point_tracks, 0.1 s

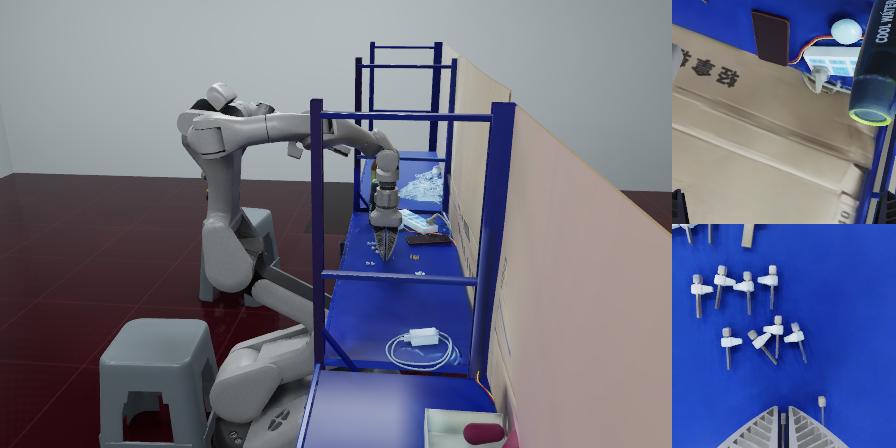R 167 107 1991, 1 94 34, 98 6 -17, 3. L 39 -261 2152, 92 39 5, -4 -3 100, 119. Camera 798, 0 -94 -34
0: (386.5, 222.3, 1.950)
1: (382.2, 255.6, 1.993)
2: (389.1, 256.0, 1.989)
10: (316.4, 139.4, 2.147)
11: (345.8, 154.2, 2.222)
12: (347.9, 150.6, 2.083)

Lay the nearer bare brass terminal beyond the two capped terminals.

0: (386.8, 218.2, 1.944)
1: (382.9, 251.7, 1.987)
2: (389.0, 252.1, 1.983)
